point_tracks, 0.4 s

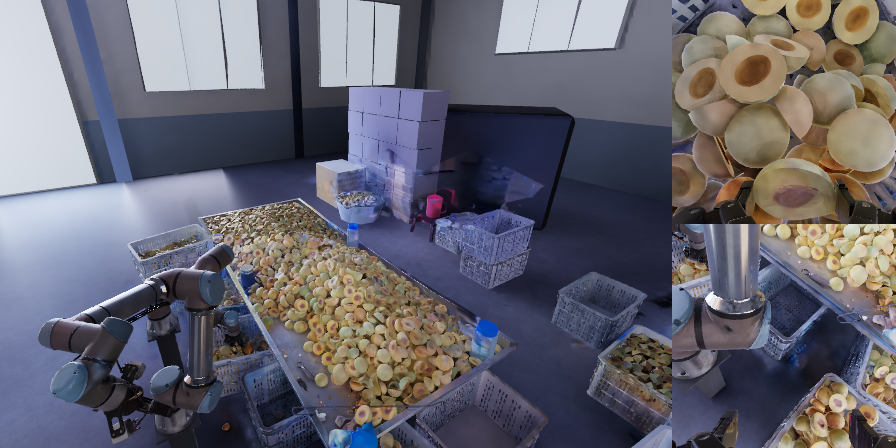R -512 545 975, 29 63 71, 93 -2 -36, 87. L -594 740 2031, -7 75 66, -92 -30 25, 66. Camera 1685, 0 -91 -41
0: (129.9, 400.5, 0.889)
1: (146.8, 407.9, 0.994)
2: (174.1, 414.5, 0.955)
10: (235.5, 335.5, 1.952)
11: (232.2, 343.3, 2.041)
12: (244.2, 348.8, 2.020)

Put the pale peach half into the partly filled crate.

0: (129.9, 400.5, 0.889)
1: (146.8, 407.8, 0.994)
2: (174.1, 414.5, 0.955)
10: (235.5, 335.8, 1.953)
11: (232.2, 343.5, 2.043)
12: (244.1, 348.9, 2.022)
